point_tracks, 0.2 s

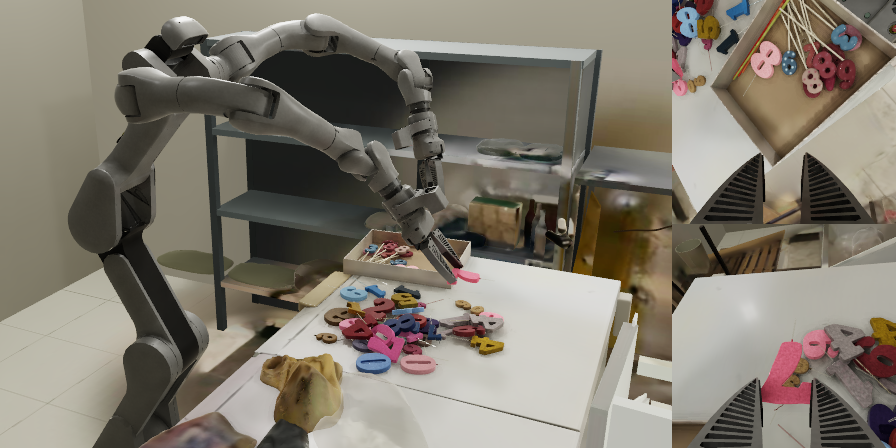R 282 112 1842, 61 78 15, -35 44 -83, 55. L 280 -77 2160, 18 98 -5, -38 11 92, 44. Camera 832, 0 -94 -34
0: (424.1, 231.7, 1.824)
1: (457.0, 263.1, 1.874)
2: (449.9, 278.4, 1.811)
10: (427.9, 155.1, 2.165)
11: (430.1, 198.4, 2.189)
12: (441.3, 195.2, 2.130)

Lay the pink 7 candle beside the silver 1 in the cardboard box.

0: (419.3, 230.2, 1.845)
1: (449.9, 260.4, 1.902)
2: (447.9, 273.9, 1.840)
10: (427.9, 155.1, 2.165)
11: (430.0, 198.5, 2.190)
12: (441.4, 195.2, 2.130)
